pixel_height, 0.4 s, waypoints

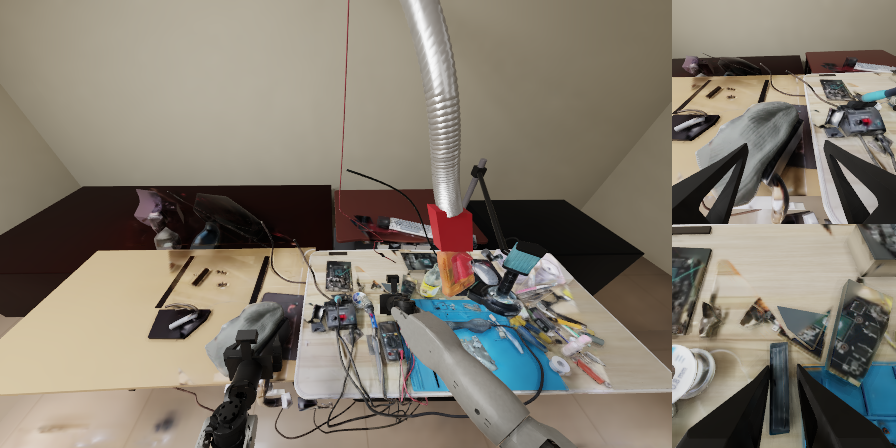R 213 797 511, -2 76 65, 100 1 2, 32. L -202 640 285, -5 40 92, 100 2 5, 89. Base. Camera 812, 1 63 78, 100 -1 0

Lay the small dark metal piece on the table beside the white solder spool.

R390296047503499500508 L260341171 B500500500
